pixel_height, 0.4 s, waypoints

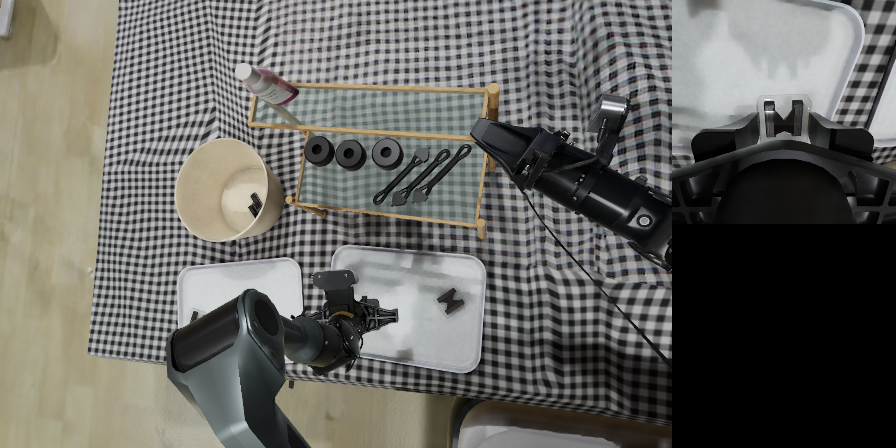R 3 565 188, -82 1 58, -1 -100 0, 9. L -226 857 -38, -9 97 22, -100 -8 -6, 48. Camera 931, -30 95 13, 95 30 0

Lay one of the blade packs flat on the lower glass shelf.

R477131366500500500491 L310255189506523511487
